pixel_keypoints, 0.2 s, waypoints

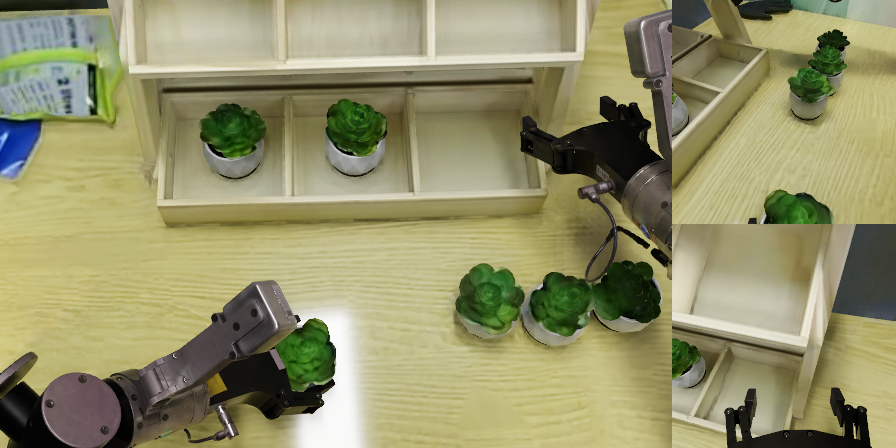R 217 -95 769, -24 -51 82, 96 -26 12, 71. L -33 127 800, 67 -10 74, 48 82 -32, 64. Camera 832, 0 -36 -93

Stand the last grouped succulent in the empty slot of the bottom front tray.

R838445493717372495809333494 L388697465497677479473620462
